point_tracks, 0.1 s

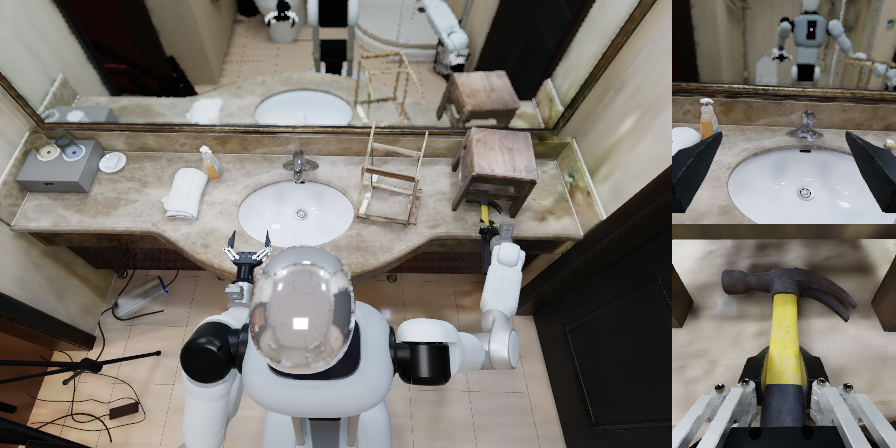R 590 -14 1494, 10 -42 90, 99 11 -6, 29. L -263 19 1175, 3 -88 47, 100 0 -5, 103. Camera 1294, 1 -50 -86
0: (493.3, 233.9, 1.385)
1: (478.5, 219.9, 1.495)
2: (491.2, 221.2, 1.492)
10: (246.2, 265.9, 1.118)
11: (271.1, 230.0, 1.172)
12: (232.1, 229.9, 1.178)

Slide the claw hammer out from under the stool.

0: (494.1, 234.2, 1.385)
1: (483.2, 220.7, 1.494)
2: (488.3, 221.2, 1.492)
